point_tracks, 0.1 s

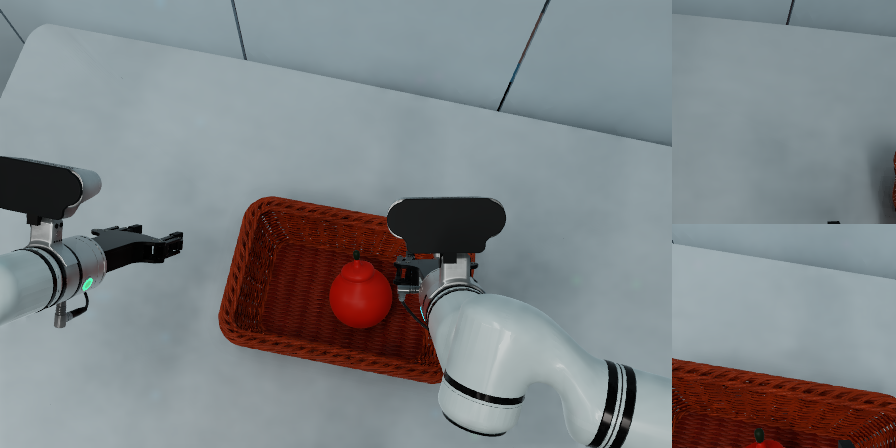R 107 43 799, -1 -19 98, 100 1 1, 35. L -218 16 825, 26 -15 96, 96 16 -24, 47. Camera 951, 0 -33 -94
0: (445.3, 290.3, 0.681)
1: (404.9, 261.0, 0.799)
2: (452.2, 261.5, 0.799)
10: (93.6, 256.6, 0.710)
11: (179.0, 242.0, 0.817)
12: (128.2, 232.8, 0.833)

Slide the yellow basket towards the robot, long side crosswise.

0: (450.9, 291.2, 0.680)
1: (409.1, 261.7, 0.797)
2: (457.1, 262.3, 0.798)
10: (93.4, 256.6, 0.710)
11: (178.9, 242.0, 0.817)
12: (128.0, 232.8, 0.833)
